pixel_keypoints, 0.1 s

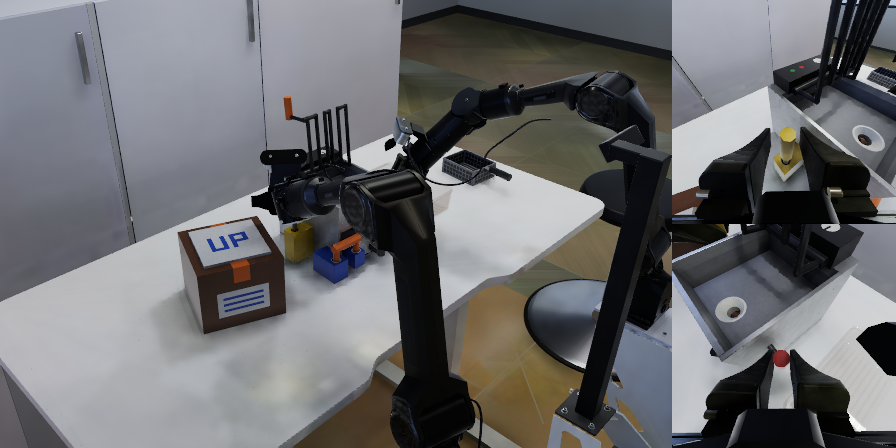R 109 -78 1388, -68 64 37, -2 -52 86, 18. L -81 -48 1285, -6 -6 100, 100 -4 6, 34. Camera 762, 0 -86 -52

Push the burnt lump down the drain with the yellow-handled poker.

R596383500554449502552437498 L457464500464461499450462501
